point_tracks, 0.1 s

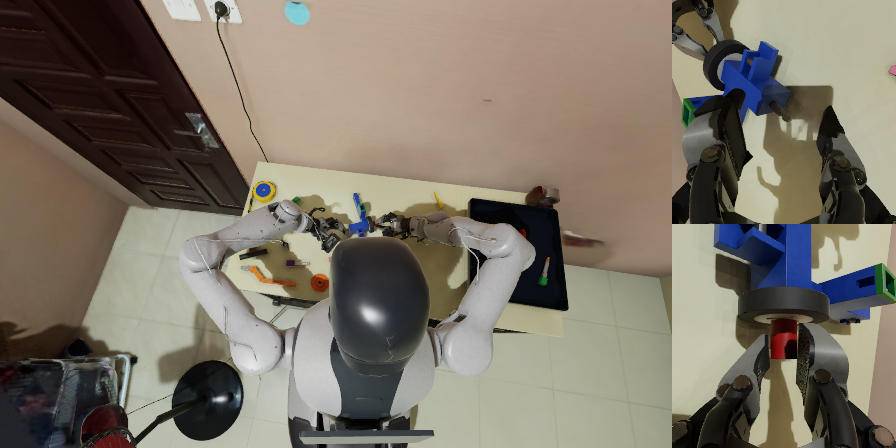R 170 -2 1259, -83 -4 56, -19 -91 -36, 20. L 10 39 1198, 76 26 60, -56 74 38, 52. Camera 1227, -1 -34 -94
0: (405.8, 225.0, 1.192)
1: (378.3, 228.1, 1.266)
2: (376.9, 219.1, 1.251)
10: (313.8, 226.1, 1.127)
11: (333.5, 240.6, 1.212)
12: (343.8, 227.3, 1.184)

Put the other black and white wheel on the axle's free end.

0: (405.8, 225.0, 1.192)
1: (378.0, 225.9, 1.262)
2: (377.3, 221.4, 1.255)
10: (315.9, 229.4, 1.115)
11: (333.3, 243.2, 1.208)
12: (345.5, 232.1, 1.176)
